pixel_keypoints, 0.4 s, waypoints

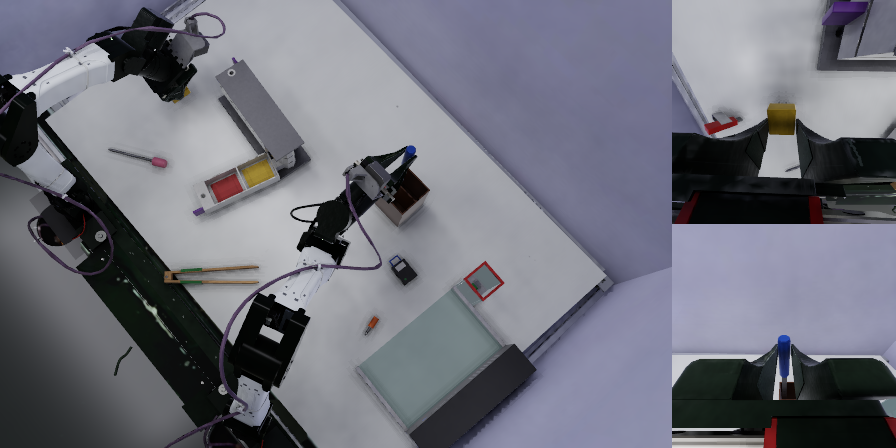R 134 -130 1173, 71 -69 -10, 67 72 -17, 18. L -361 -309 1406, 35 -3 94, 59 78 -19, 40. Camera 1356, 0 -23 -97

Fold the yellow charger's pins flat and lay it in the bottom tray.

R525464505567392503574403506 L316279505346314510337295507
